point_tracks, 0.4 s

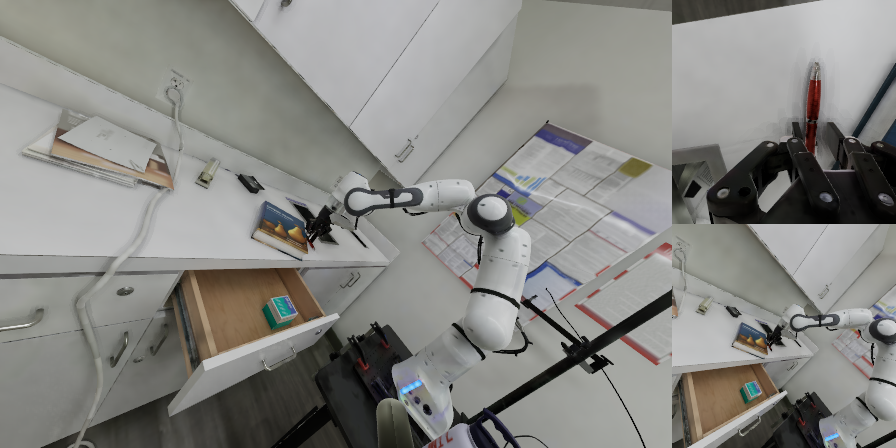R -115 65 909, -61 75 25, -63 -26 -73, 32. Camera 374, 61 -75 -26
0: (325.9, 217.9, 0.879)
1: (313.8, 240.0, 0.928)
2: (305.3, 237.5, 0.890)

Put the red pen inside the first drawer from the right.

0: (326.4, 218.4, 0.877)
1: (314.3, 240.4, 0.927)
2: (305.6, 237.9, 0.890)
